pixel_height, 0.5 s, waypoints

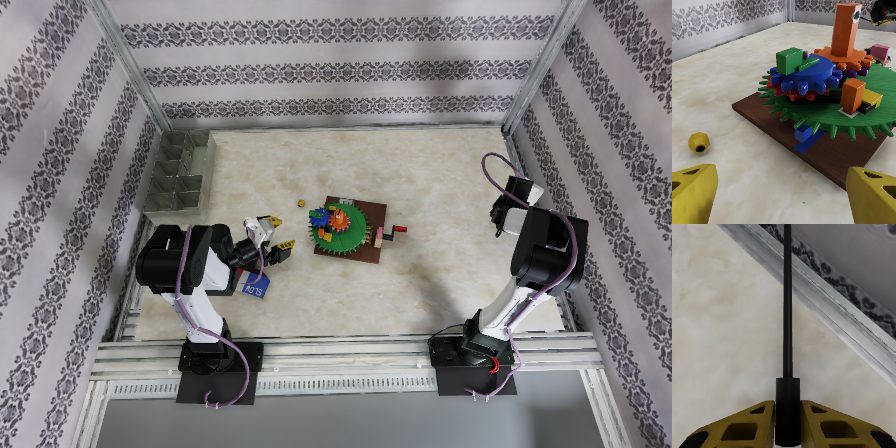R 502 915 563, 47 72 52, 74 1 -68, 11. L -144 871 475, 82 18 55, 55 3 -83, 65. Camera 957, -1 87 50, 100 1 0

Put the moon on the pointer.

R513213049496500501489 L285233086499500500501
